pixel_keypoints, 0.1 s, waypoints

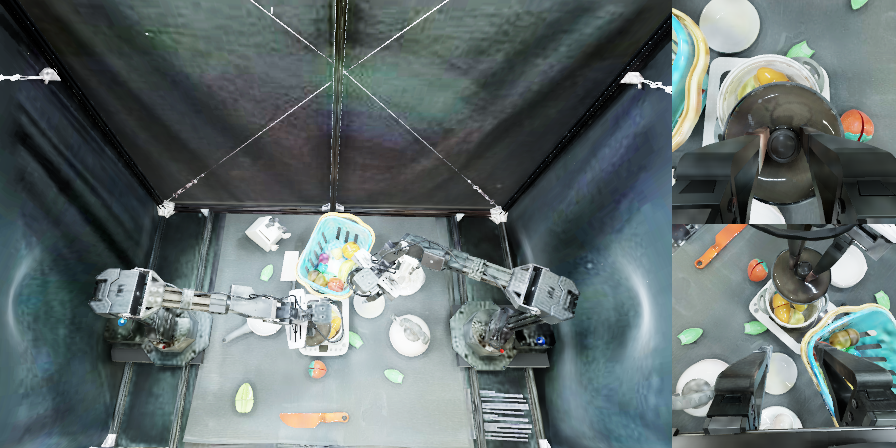R 61 189 1056, -52 66 54, -66 -71 23, 42. L -64 285 1100, 46 37 81, 4 90 -43, 24. Camera 1255, 2 -43 -90

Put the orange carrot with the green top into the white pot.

R548564500529615501516592499 L465631511488652511487634507
